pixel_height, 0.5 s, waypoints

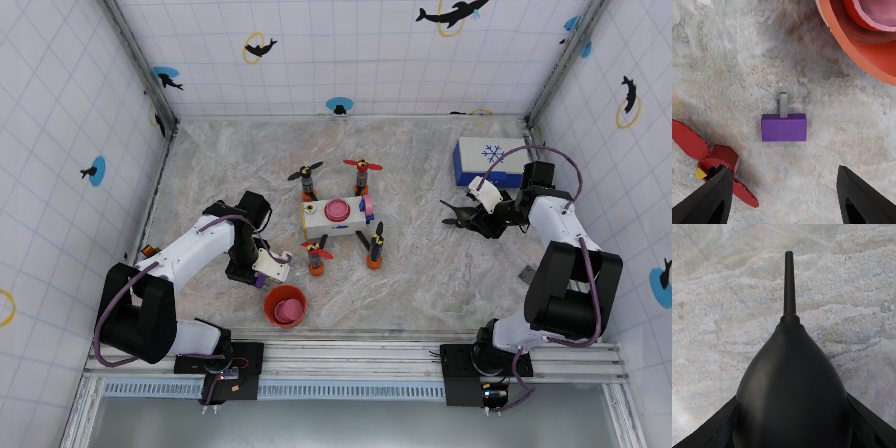R 324 847 494, -40 82 40, 65 -5 76, 48. L -217 884 367, 0 100 -1, -26 -1 -96, 55. Camera 950, -2 87 49, 100 2 0

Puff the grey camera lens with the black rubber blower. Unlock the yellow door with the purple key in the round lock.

R507234099506578500457 L254272066500500500501
